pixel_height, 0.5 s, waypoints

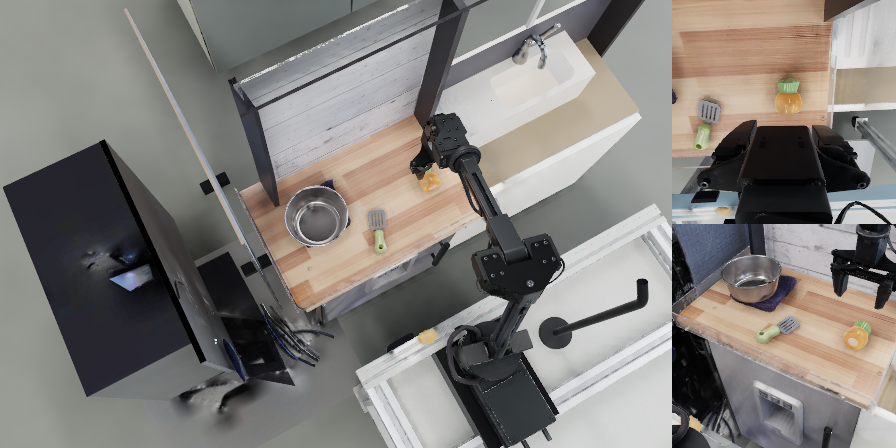R 169 1040 414, 1 100 0, 90 -1 43, 50. Camera 1152, 0 96 28, 100 0 0

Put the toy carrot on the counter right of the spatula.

done
